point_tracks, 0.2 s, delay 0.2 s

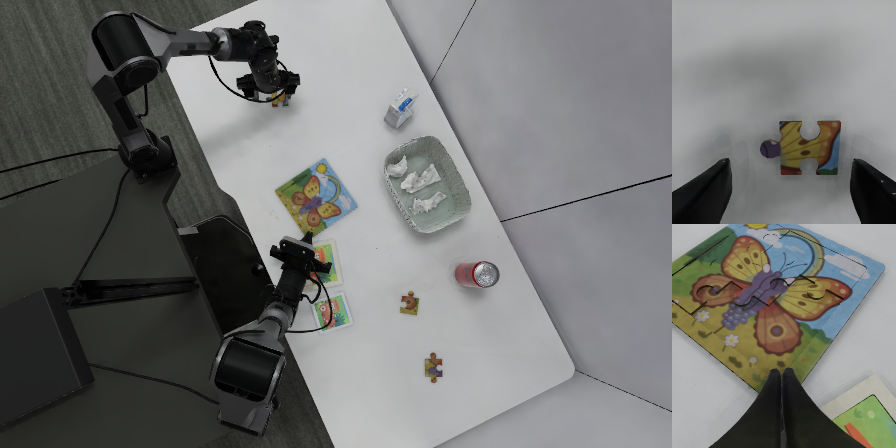R -66 33 1019, 24 -69 69, 96 29 -3, 0. L -156 -320 1038, -1 12 99, 100 -8 2, 69. Camera 1032, 1 -12 -99
0: (293.4, 276.1, 0.936)
1: (304.6, 236.5, 1.019)
2: (312.5, 239.0, 1.019)
10: (265.2, 70.9, 0.919)
11: (290.8, 92.8, 1.039)
12: (254.5, 95.6, 1.037)

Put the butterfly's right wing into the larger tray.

0: (293.4, 276.1, 0.936)
1: (304.6, 236.5, 1.019)
2: (312.5, 239.0, 1.018)
10: (265.3, 70.7, 0.920)
11: (291.7, 92.3, 1.040)
12: (255.3, 95.7, 1.039)
